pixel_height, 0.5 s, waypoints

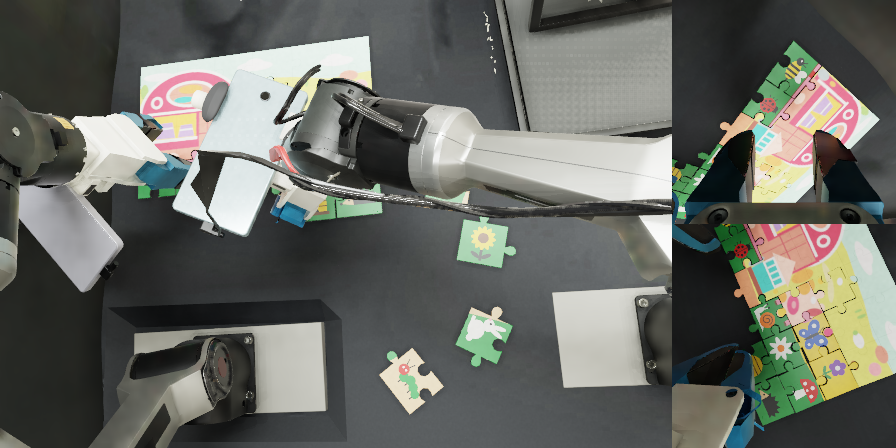R -158 658 181, -37 92 13, 38 2 93, 0. L -299 623 231, -1 96 29, -66 -22 72, 51. Camera 703, -16 96 21, 99 16 0

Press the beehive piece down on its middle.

R308200010498499489500 L171152080500500501499
